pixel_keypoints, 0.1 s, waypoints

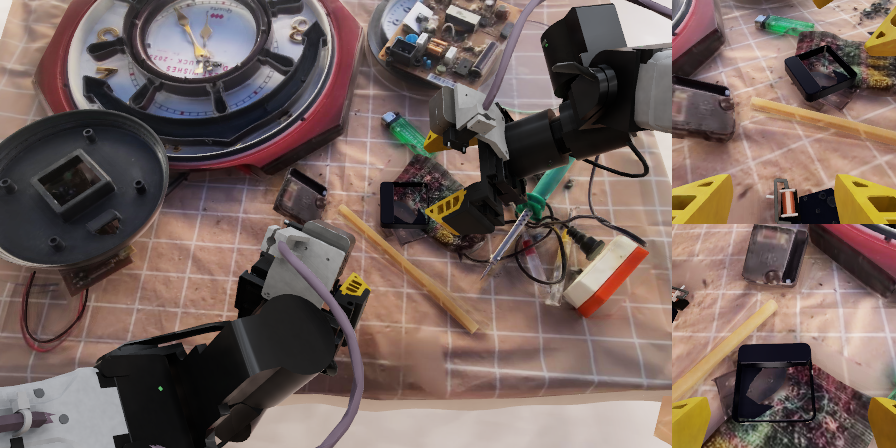R 111 -52 569, -78 25 58, 5 -89 45, 80. L -11 48 521, 39 -47 79, 89 41 -20, 50. Camera 550, -2 -44 -90

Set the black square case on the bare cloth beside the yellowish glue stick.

R706376497598487497595377494 L431688500519591501461549499
